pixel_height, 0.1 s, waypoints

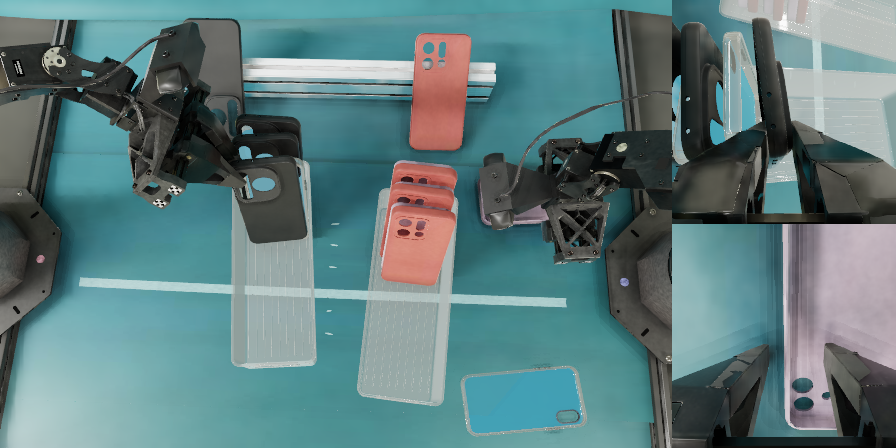R 273 775 236, 0 100 1, -4 -1 100, 29. L -127 628 246, 72 64 -26, -4 -34 -94, 10. Camera 790, -2 96 28, 100 2 0

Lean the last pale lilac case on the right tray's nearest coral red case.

R549216015500500499499 L235171163499501500490
